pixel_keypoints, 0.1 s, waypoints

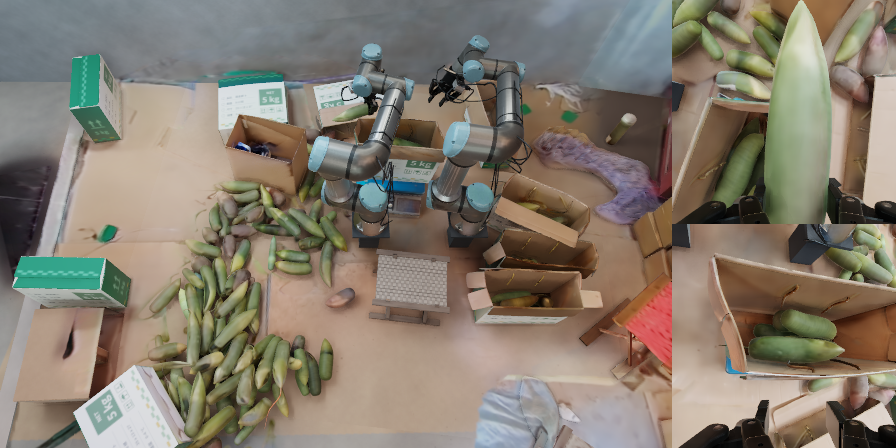R 426 -524 2025, -40 51 76, -92 -24 -32, 50. L 140 -493 2016, 2 45 89, -30 -85 44, 48. Camera 2039, 0 -45 -89

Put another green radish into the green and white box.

R615287500605321499593315501 L560309490557334487557343495
